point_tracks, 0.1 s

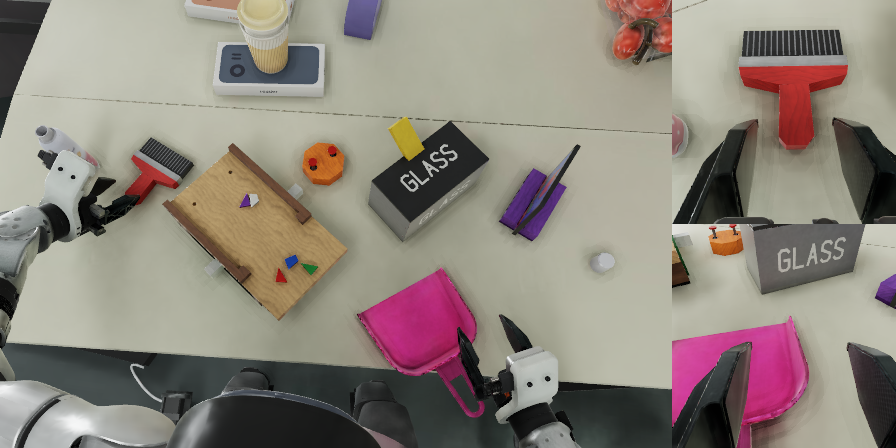R 186 133 648, -31 -76 57, 95 -28 14, 52. L -312 -51 747, 43 -40 81, 84 52 -19, 41. Camera 728, 0 -35 -94
0: (532.9, 422.7, 0.580)
1: (456.7, 338.3, 0.643)
2: (508.5, 320.7, 0.653)
10: (49.7, 222.0, 0.650)
11: (138.4, 199.9, 0.741)
12: (106.6, 178.8, 0.753)

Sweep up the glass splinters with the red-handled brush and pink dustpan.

0: (527.7, 461.3, 0.581)
1: (441.6, 382.4, 0.637)
2: (491.0, 354.9, 0.649)
10: (49.8, 222.2, 0.651)
11: (138.6, 200.1, 0.742)
12: (106.4, 178.7, 0.753)
